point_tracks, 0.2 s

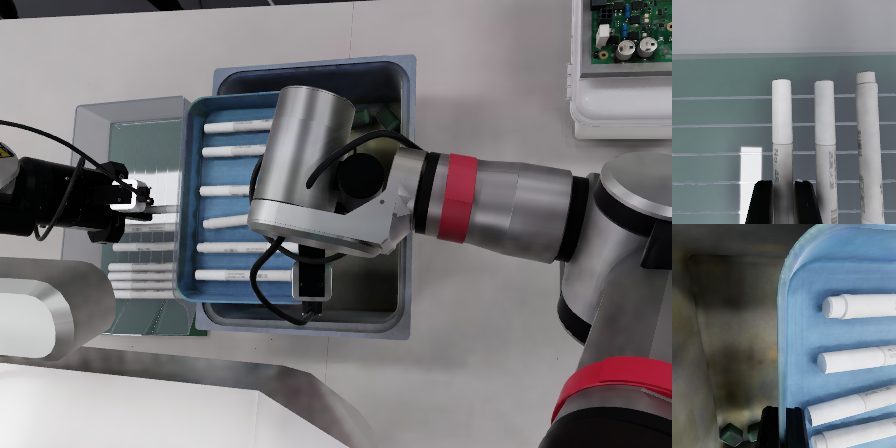R -21 -12 742, 3 14 99, -100 -2 3, 2. L -303 -23 954, 64 12 76, -1 99 -15, 12. Camera 856, -26 -14 -96
0: (311.7, 195.6, 0.623)
1: (327.8, 214.5, 0.741)
2: (309.3, 214.2, 0.742)
10: (67.5, 197.1, 0.863)
11: (141.6, 219.3, 0.952)
12: (142.8, 199.0, 0.957)

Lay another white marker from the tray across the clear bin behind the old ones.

0: (311.8, 195.8, 0.623)
1: (326.8, 214.5, 0.741)
2: (310.4, 214.2, 0.742)
10: (67.6, 195.9, 0.862)
11: (142.1, 215.8, 0.951)
12: (143.0, 199.2, 0.955)
